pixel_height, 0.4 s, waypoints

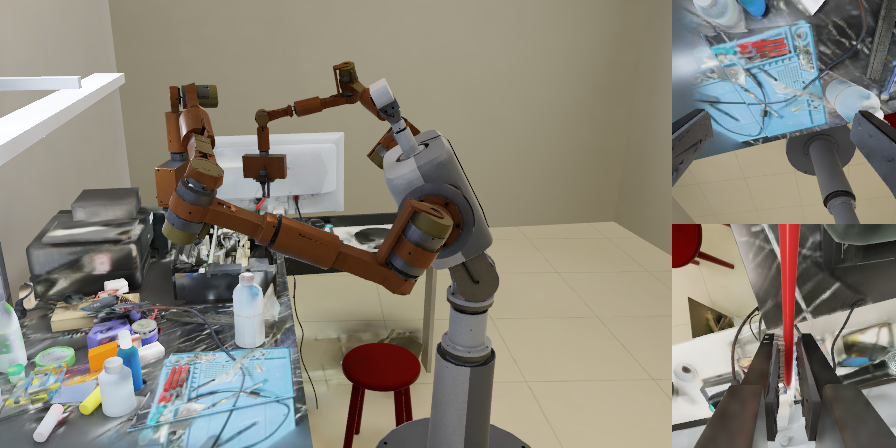R -260 675 2174, 1 100 -1, -99 2 13, 7. L -337 467 1271, -1 100 0, 15 1 99, 70. Base. Camera 854, 0 34 94, 100 0 0

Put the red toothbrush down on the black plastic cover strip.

R264183229499501502493 L185225387500500499501 B500500500
